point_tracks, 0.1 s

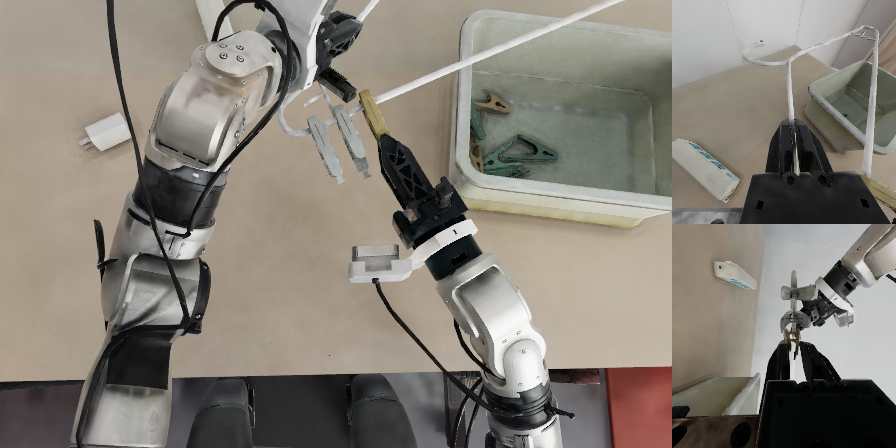R 48 -71 537, -48 -85 22, -8 -21 -97, 13. L 15 -194 553, 58 -50 64, 76 62 -20, 6. Camera 701, 4 -24 -97
0: (453.3, 258.2, 0.510)
1: (387.0, 154.0, 0.553)
2: (387.1, 142.1, 0.520)
10: (270.8, 63.9, 0.476)
11: (361.2, 31.6, 0.551)
12: (341.1, 17.2, 0.556)

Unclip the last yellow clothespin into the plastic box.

0: (453.9, 259.1, 0.508)
1: (387.5, 153.1, 0.547)
2: (387.4, 144.1, 0.522)
10: (270.9, 64.0, 0.476)
11: (358.9, 30.0, 0.551)
12: (343.1, 18.7, 0.555)
